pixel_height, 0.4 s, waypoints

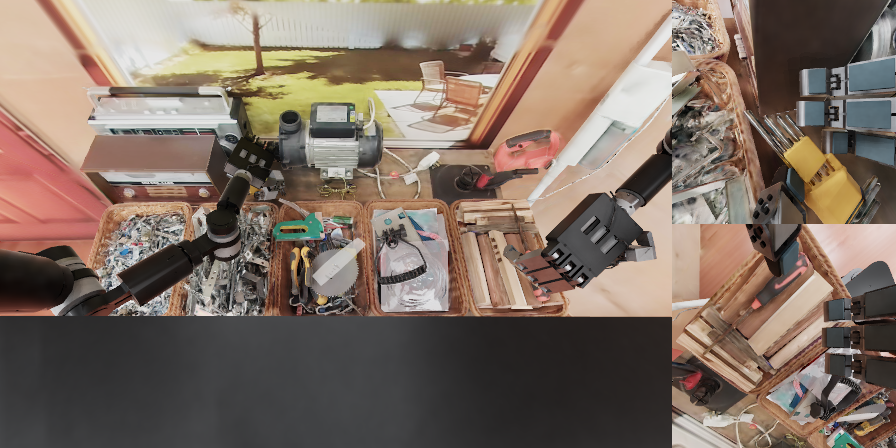R 480 663 247, 7 92 38, 99 -12 9, 60, tips -113 -58 135, -121 -126 136, -96 -146 136, -73 -166 129. L -235 802 528, -43 88 -23, -48 0 88, 17, tips -110 68 130, -110 112 118, -67 107 120, -45 126 114. Base. Head 0 63. Camera 864, 1 89 45, 100 -1 0

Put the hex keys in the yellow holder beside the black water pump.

R551262202500500500499t500499499i500500500m499499500r500500500 L255188059500500500499t500500500i500500500m500500500
